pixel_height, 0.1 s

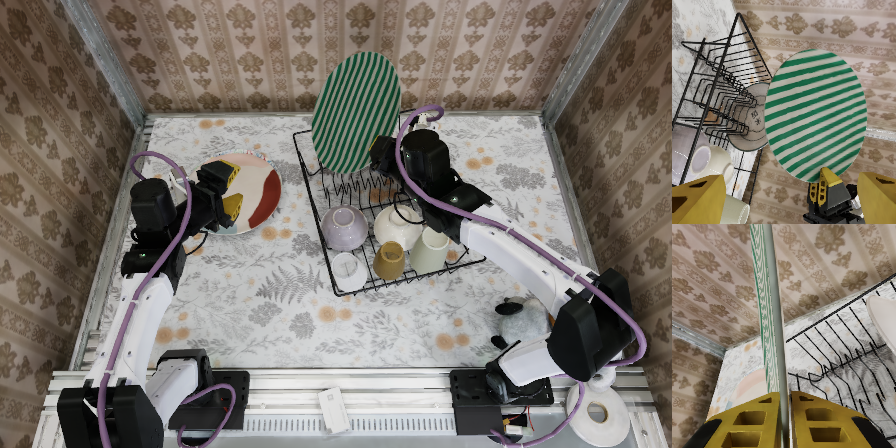R 84 693 567, -37 36 86, 78 62 8, 3. L -195 720 494, 56 25 79, 7 -96 26, 63. Camera 992, 0 87 49, 100 0 0

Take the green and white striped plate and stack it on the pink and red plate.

R367139321488494540497 L250169305504508490501
